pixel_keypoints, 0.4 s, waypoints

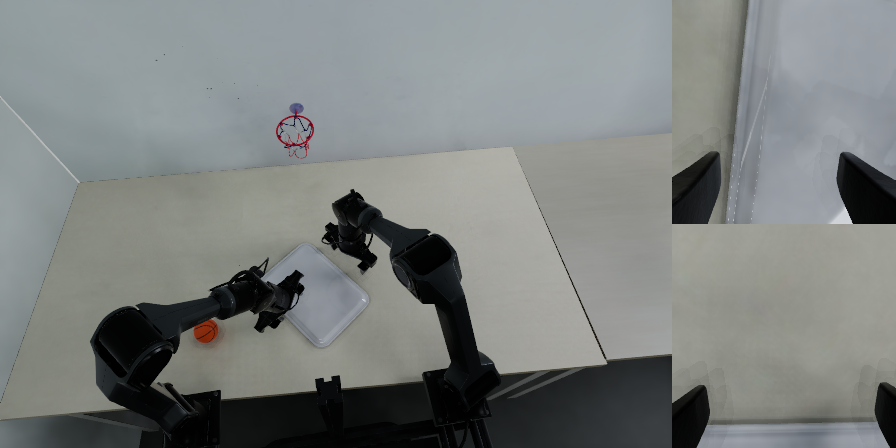R 39 90 1058, 2 55 83, 71 58 -40, 99. L -119 201 975, 20 30 93, 58 -80 13, 69. Camera 976, -2 -54 -84

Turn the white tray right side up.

R515514500498529502531571498 L434614515462599513440646513
